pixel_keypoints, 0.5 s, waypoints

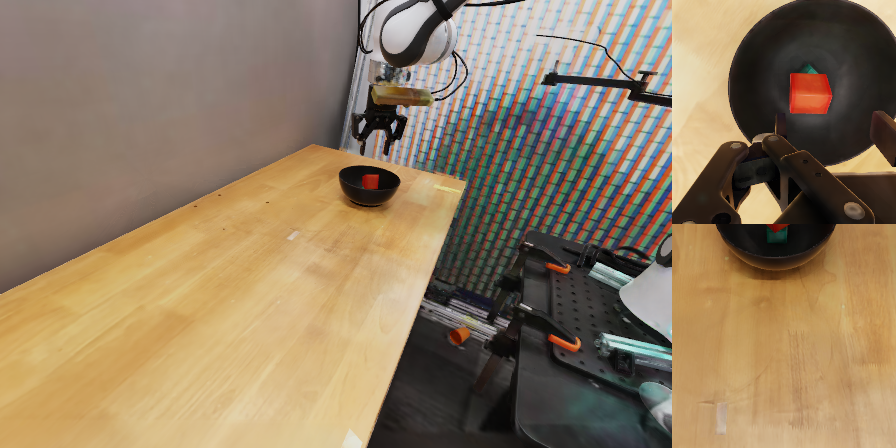R 101 -189 846, -9 84 53, -97 4 -24, 64. Camera 406, 9 -85 -52

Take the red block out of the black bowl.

R540372564550435557518435559
